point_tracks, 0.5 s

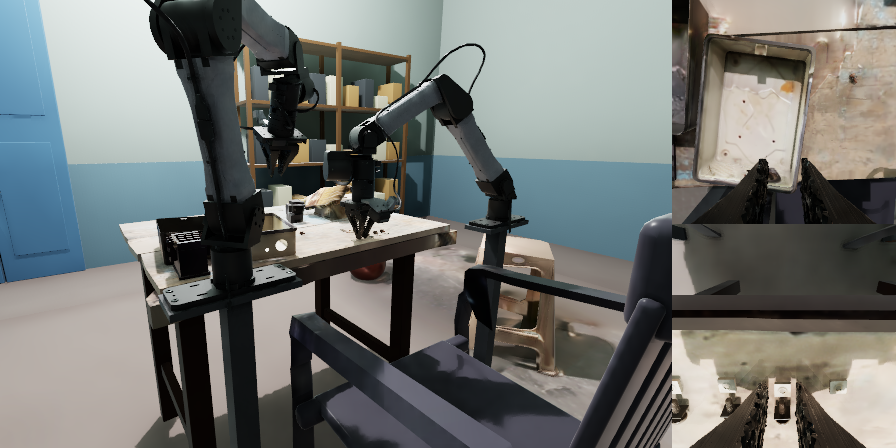R 67 26 908, -1 97 23, -80 13 -58, 19. L -137 -122 788, -21 84 50, 84 -11 53, 22. Camera 245, 0 -97 -23
0: (362.8, 188.5, 0.880)
1: (367.2, 232.9, 0.919)
2: (355.9, 235.1, 0.896)
10: (282.6, 118.1, 0.728)
11: (284.2, 170.1, 0.799)
12: (267.2, 170.7, 0.777)

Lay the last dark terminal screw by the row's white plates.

0: (365.8, 169.8, 0.878)
1: (370.5, 215.2, 0.917)
2: (358.8, 216.9, 0.895)
10: (285.6, 125.5, 0.751)
11: (287.7, 176.2, 0.819)
12: (272.0, 177.3, 0.796)
